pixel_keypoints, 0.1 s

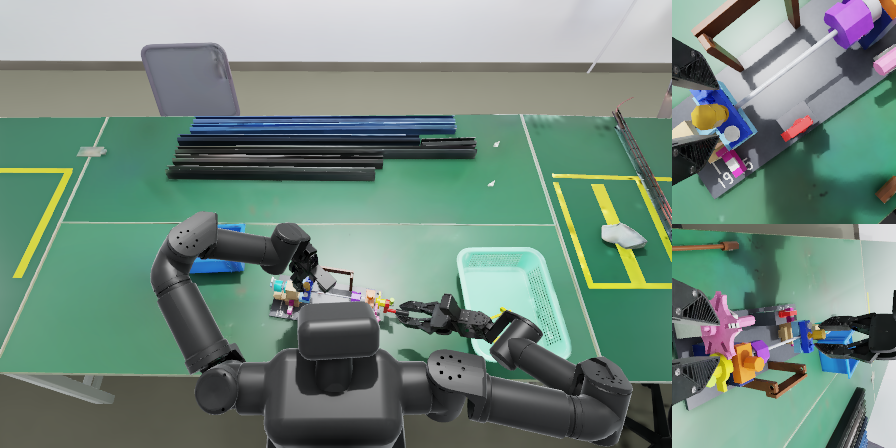R 206 269 1246, -80 -1 60, 37 -79 49, 30. L -98 198 1335, 0 54 84, -72 59 -37, 43. Camera 1384, -1 -54 -84

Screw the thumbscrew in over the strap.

R603638500563643498568617502 L469566500466604495477577504
